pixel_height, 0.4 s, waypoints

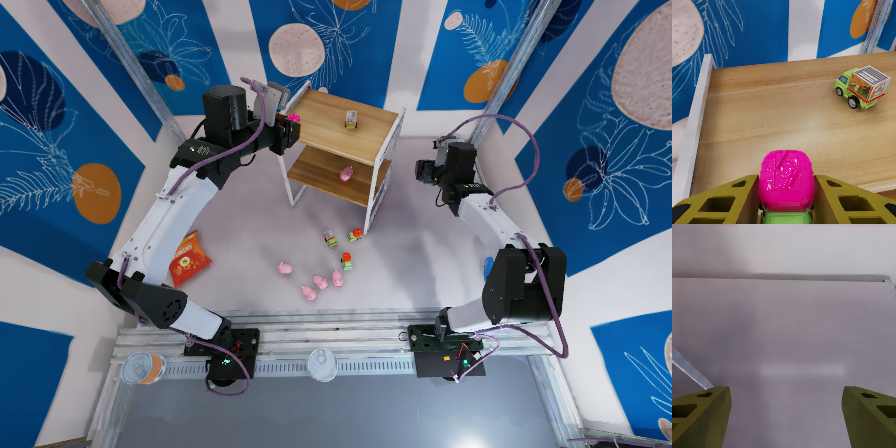R 283 639 572, -2 51 86, 100 0 3, 57. L -111 442 527, 53 35 77, 82 -1 -57, 25. Camera 850, -1 87 50, 100 1 0

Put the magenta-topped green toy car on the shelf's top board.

R432165212500500500501 L316112383493499504480
